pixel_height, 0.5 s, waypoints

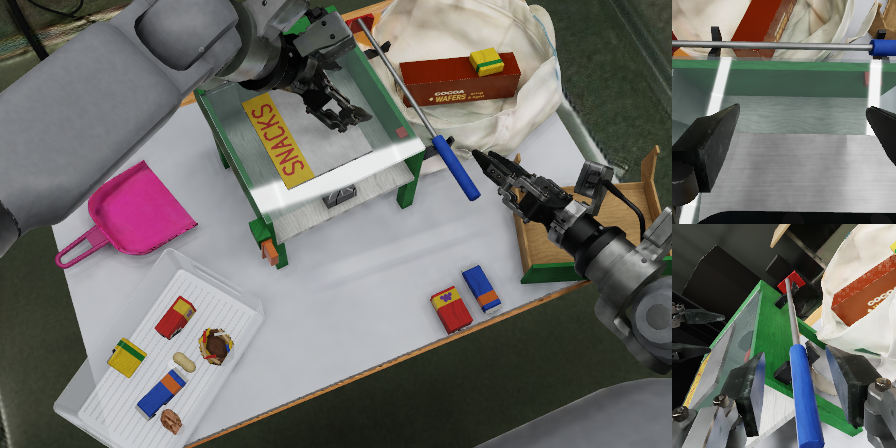R 193 803 428, -61 19 77, 64 70 33, 43. L 21 770 503, 55 78 29, 46 0 -89, 82. Camera 979, 0 92 39, 100 0 0

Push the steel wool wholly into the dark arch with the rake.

R458158147498499499499 L355105177500500500502
